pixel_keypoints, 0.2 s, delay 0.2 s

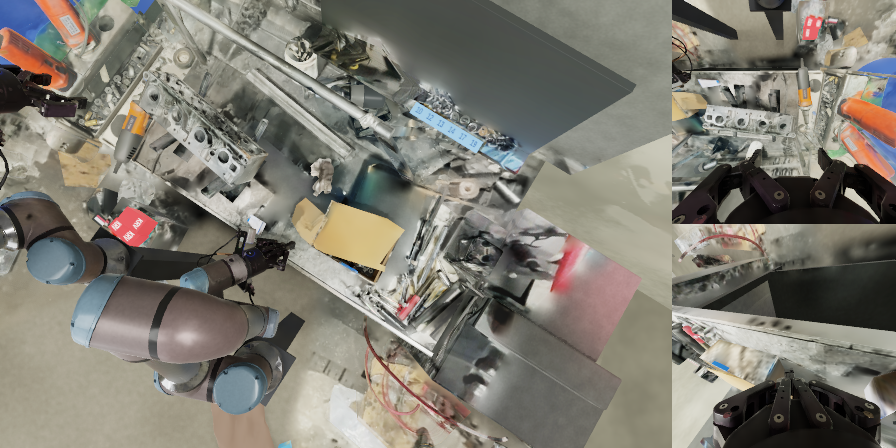R -132 62 1120, 69 -30 66, -68 -57 47, 0. L -550 -274 790, 28 -31 91, -84 -54 7, 88. Camera 1170, 0 -12 -99

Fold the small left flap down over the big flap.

R430548519465529517461523517
